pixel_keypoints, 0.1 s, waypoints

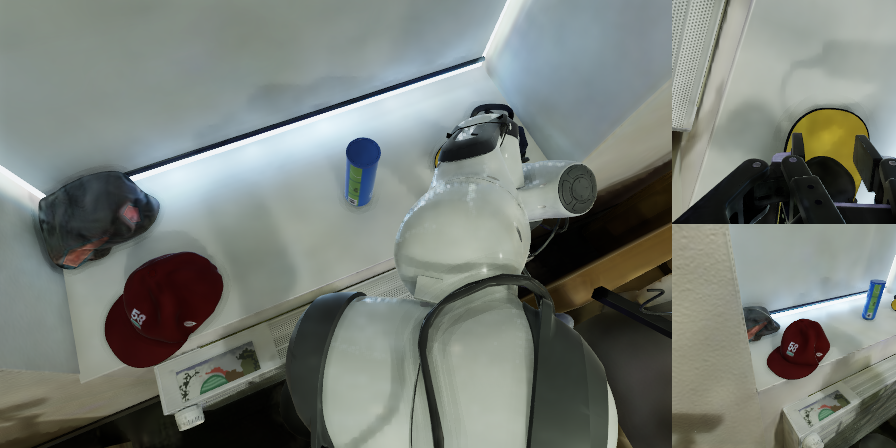R 298 -75 885, -10 -8 99, -65 -75 -12, 39. Camera 914, 0 -39 -92

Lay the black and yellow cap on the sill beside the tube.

R681432522664448517650422523
